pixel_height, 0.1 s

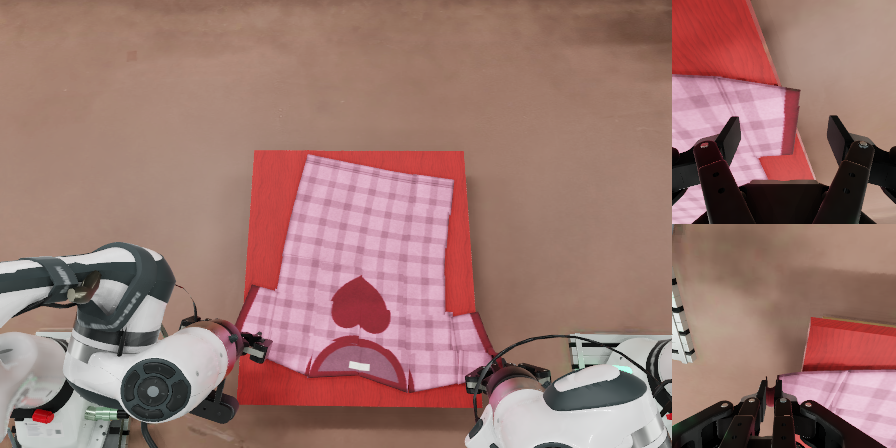R 263 928 60, 12 93 36, -99 15 -6, 12. L -186 913 118, 4 96 29, -95 -5 30, 75. Camera 1033, -2 95 32, 100 2 0

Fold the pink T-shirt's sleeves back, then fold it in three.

R500367103500500500488 L236332099494501503501
